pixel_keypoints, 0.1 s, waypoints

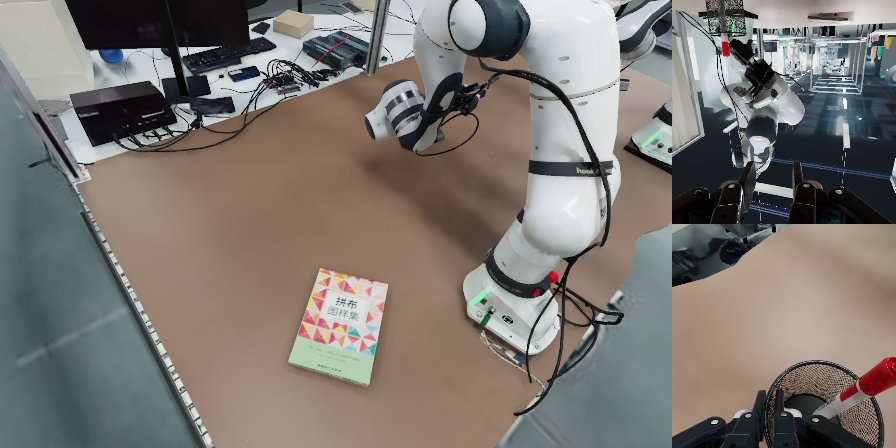R 806 -289 1201, -10 98 17, -99 -10 -2, 9. L 411 -387 1058, 91 -37 18, -40 -72 56, 33. Camera 773, 8 -64 -76

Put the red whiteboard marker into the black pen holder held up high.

R748319509744375509738375509 L605320500636296498645308503
